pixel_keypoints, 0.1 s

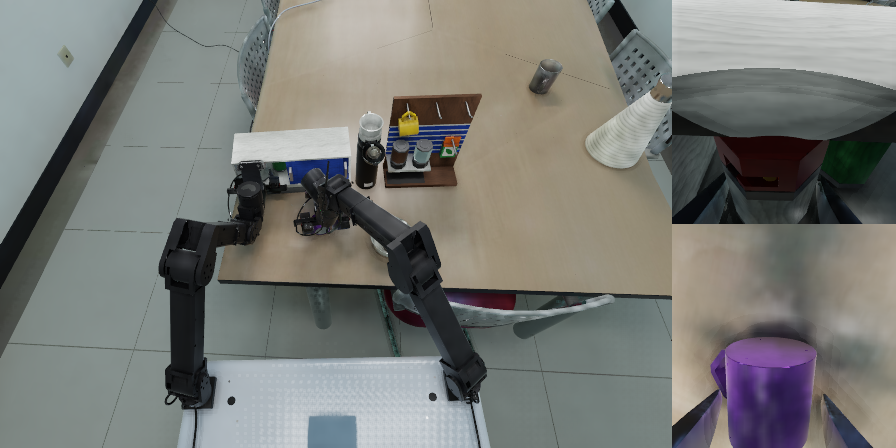R -40 14 1031, -16 36 92, 97 -13 22, 63. L -230 -154 1085, -4 -74 67, 100 -6 1, 56. Camera 921, -2 -50 -87

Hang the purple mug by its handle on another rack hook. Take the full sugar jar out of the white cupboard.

R492483500477509503495506497 L421465500433423500416425500
